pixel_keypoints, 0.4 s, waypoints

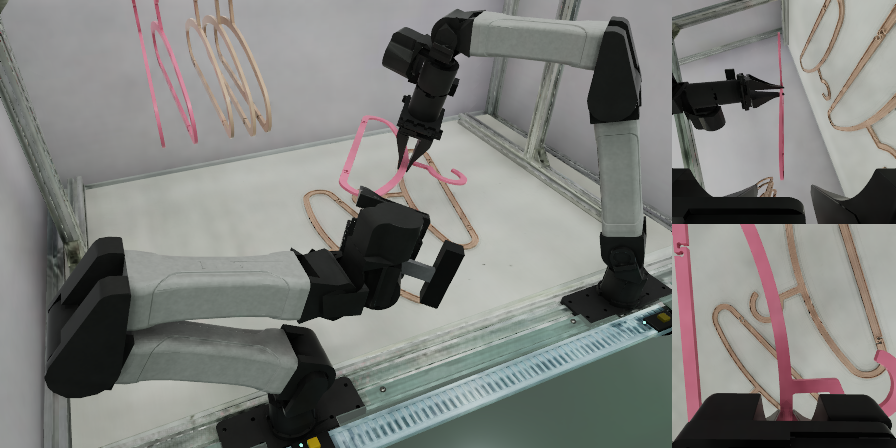R 126 -111 960, -19 66 73, 94 33 -5, 12. L 32 -24 776, 14 -46 88, -30 83 48, 58. Camera 629, 0 -82 -58

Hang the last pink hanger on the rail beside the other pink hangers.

R587334502563410502573414502 L521530521520500515534440517
